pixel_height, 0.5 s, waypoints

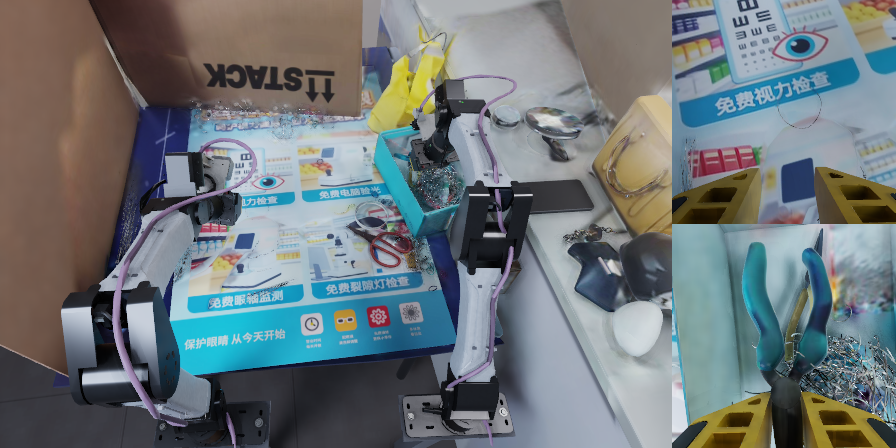R 217 722 659, -14 93 34, 96 5 26, 14. L -228 690 516, 11 74 66, 99 -2 -15, 27. Camera 837, 1 83 56, 100 -1 0

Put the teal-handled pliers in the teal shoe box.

R418166099496498499486 L222200151499520502501
